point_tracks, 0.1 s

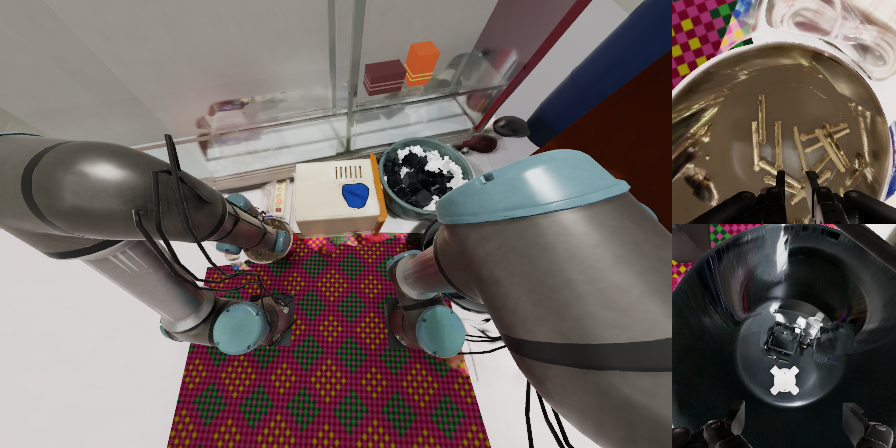R 587 105 658, 1 38 92, 10 -92 38, 87. L -324 48 902, 2 37 93, -37 -86 35, 22. Camera 747, -1 -38 -93
0: (536.9, 244.3, 0.547)
1: (507.2, 269.5, 0.638)
2: (499.9, 239.4, 0.679)
10: (258.6, 224.8, 0.791)
11: (267.5, 230.2, 0.910)
12: (269.6, 237.8, 0.895)

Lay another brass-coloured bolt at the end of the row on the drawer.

0: (537.0, 244.2, 0.547)
1: (507.3, 269.5, 0.638)
2: (500.0, 239.4, 0.679)
10: (259.8, 233.4, 0.827)
11: (268.2, 237.5, 0.945)
12: (270.5, 245.0, 0.931)
